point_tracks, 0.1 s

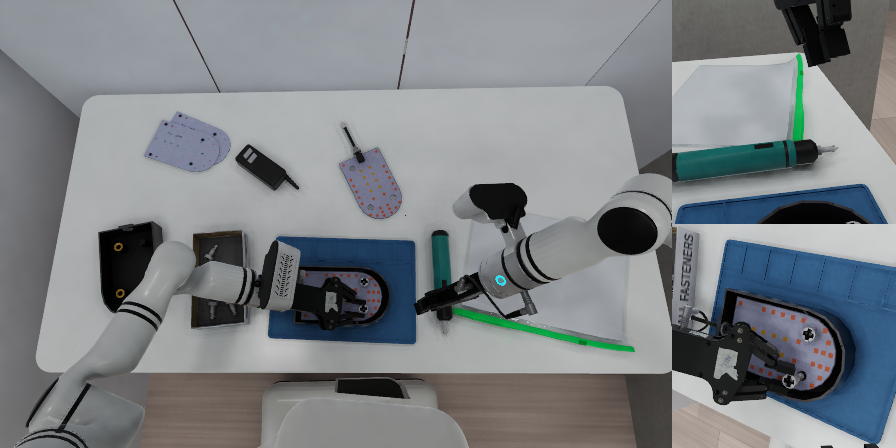R 145 127 678, -44 41 80, 86 -8 51, 22. L 38 150 777, 86 24 45, -12 95 -28, 16. Camera 852, -3 -28 -96
0: (483.7, 281.7, 0.582)
1: (418.9, 307.9, 0.668)
2: (439.1, 303.2, 0.689)
10: (296.6, 297.1, 0.724)
11: (356.4, 318.5, 0.772)
12: (358.5, 298.2, 0.782)

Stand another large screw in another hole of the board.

0: (483.8, 281.9, 0.582)
1: (419.0, 307.9, 0.668)
2: (439.1, 303.3, 0.689)
10: (296.8, 297.4, 0.727)
11: (356.6, 316.7, 0.776)
12: (358.3, 300.2, 0.784)
